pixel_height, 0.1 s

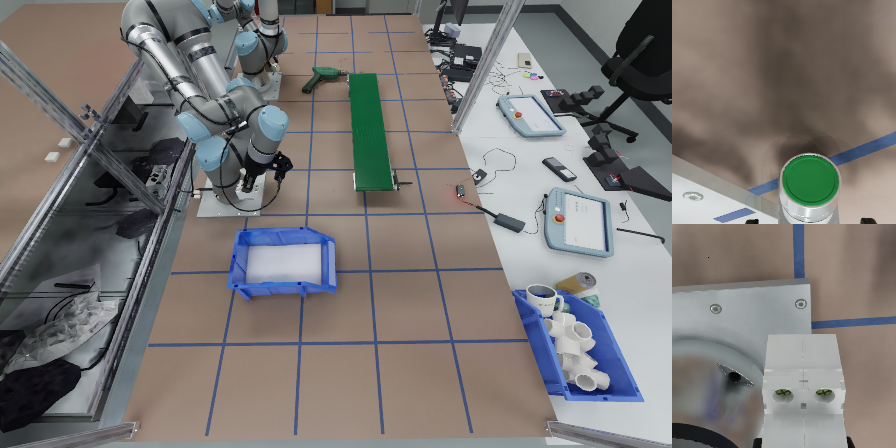R -316 728 578, -50 87 3, -5 0 -100, 37. L -372 874 1587, 53 73 -43, 63 0 78, 51. Camera 914, -1 87 50, 100 1 0

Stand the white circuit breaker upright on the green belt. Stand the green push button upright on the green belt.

R246185186500500500463 L275066029500499500499
